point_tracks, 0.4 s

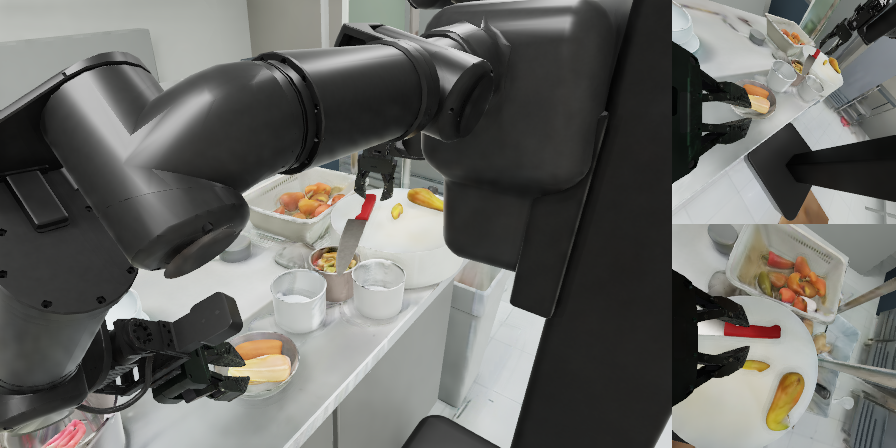R 98 -68 1205, -3 66 75, 98 17 -12, 39. L -148 230 703, 40 35 85, 39 77 -50, 20. Camera 685, -1 -87 -48
0: (377.0, 164.1, 1.115)
1: (361.9, 196.6, 1.209)
2: (383.8, 200.3, 1.201)
10: (188.3, 366.2, 0.601)
11: (244.3, 384.7, 0.693)
12: (236.8, 360.3, 0.713)

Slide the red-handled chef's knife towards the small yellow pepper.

0: (370.0, 164.0, 1.116)
1: (357.3, 195.4, 1.213)
2: (379.4, 198.4, 1.205)
10: (188.1, 366.1, 0.601)
11: (244.1, 384.8, 0.693)
12: (236.6, 360.2, 0.713)
